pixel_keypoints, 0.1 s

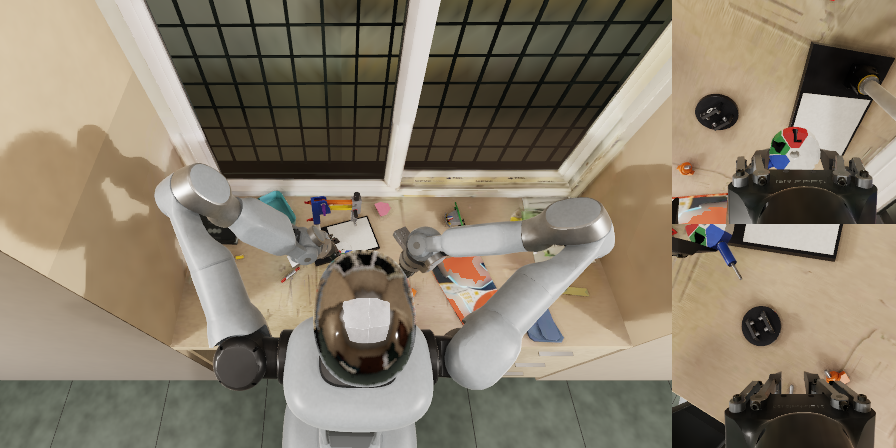R 193 195 1255, -13 48 87, 88 -35 33, 26. L 24 91 1295, 38 12 92, -47 -83 30, 60. Camera 1309, -2 -50 -86

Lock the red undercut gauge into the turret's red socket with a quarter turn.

R568585501553610501567600501 L493536500504533495509546505
